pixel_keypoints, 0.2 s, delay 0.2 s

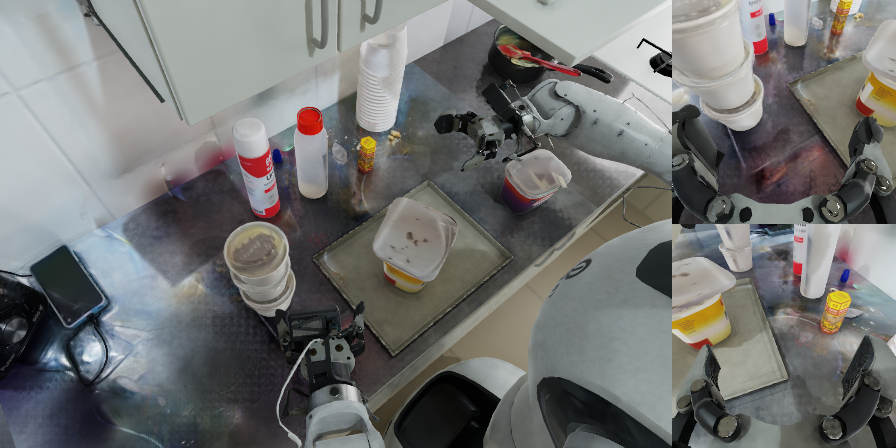R 226 -160 911, -94 34 -4, -31 -82 49, 120. L -28 138 717, -16 -68 72, 99 -13 10, 120. Camera 820, 1 -52 -85

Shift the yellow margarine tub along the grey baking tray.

R640383511625470503576407489 L534721556570623542488624560
